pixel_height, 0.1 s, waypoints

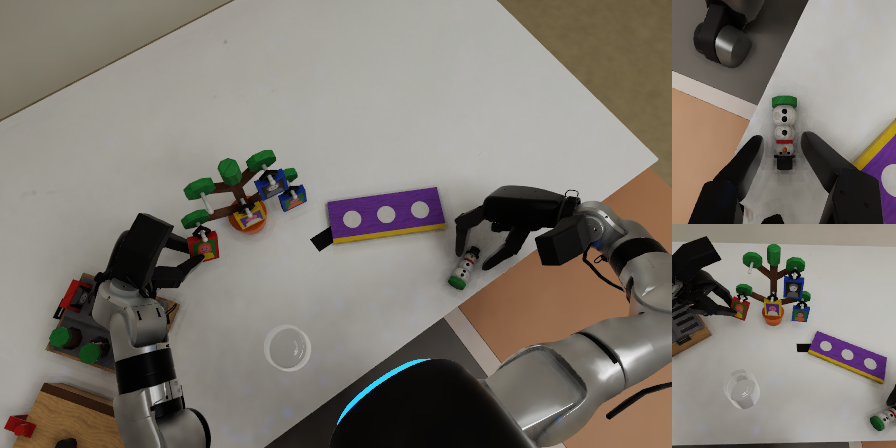R 222 734 191, -30 83 -47, -84 0 54, 36, tips -4 75 146, 1 127 143, -47 55 75. L -226 703 185, 71 69 11, -46 33 82, 10, tips 10 92 132, 11 123 131, 55 59 66. Camera 765, -1 95 32, 100 1 0

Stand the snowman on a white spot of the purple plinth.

R473259030500500500508t500501500i500499500 L198256063499499501492t500500500i500500500m500500500
